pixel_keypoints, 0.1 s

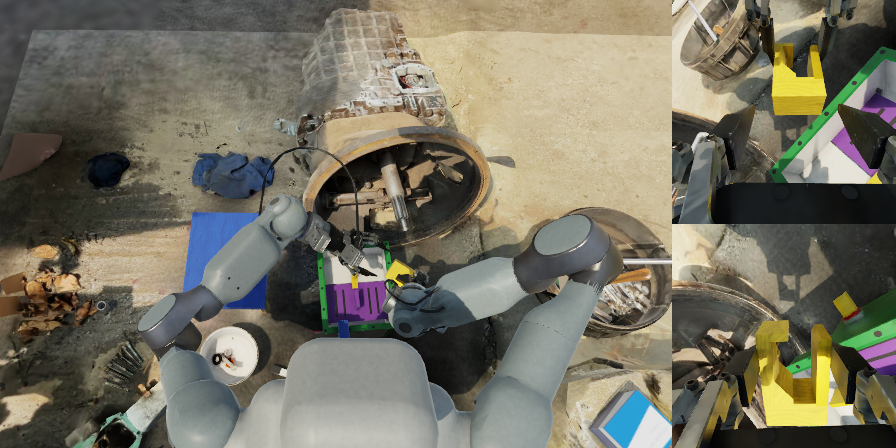R 198 150 1385, 13 -11 98, -52 84 16, 52. L 119 101 1366, 80 40 45, -51 84 17, 71. Camera 1583, -1 -38 -93

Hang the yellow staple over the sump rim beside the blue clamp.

R576602500579579502572593498 L512535504539585504559539503
